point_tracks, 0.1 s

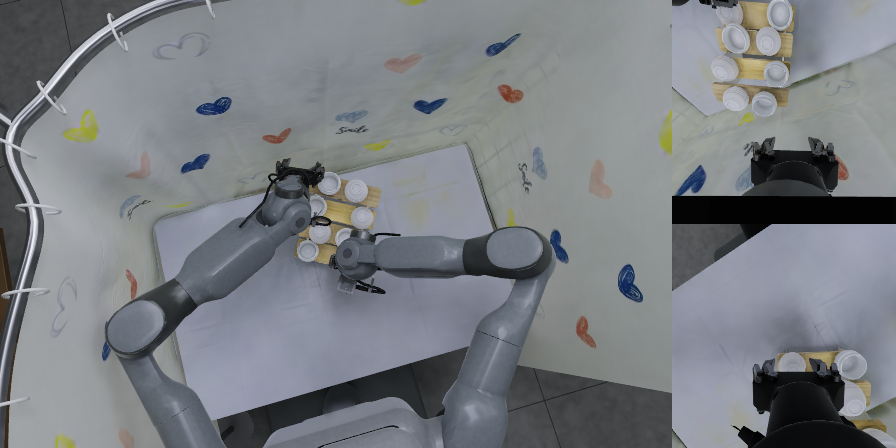R 39 120 1483, -1 15 99, -97 -25 3, 70. L -80 -153 1335, 8 -42 90, -99 -13 2, 69. Camera 1587, 0 -19 -98
0: (352.0, 264.2, 1.364)
1: (366.2, 271.8, 1.481)
2: (334.2, 263.5, 1.484)
10: (296.6, 178.9, 1.227)
11: (285.6, 159.9, 1.336)
12: (321.4, 164.4, 1.334)

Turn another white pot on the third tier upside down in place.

0: (360.0, 257.8, 1.341)
1: (368.5, 270.9, 1.459)
2: (337.3, 259.1, 1.456)
10: (298.1, 180.6, 1.228)
11: (287.2, 161.6, 1.338)
12: (322.7, 166.0, 1.336)
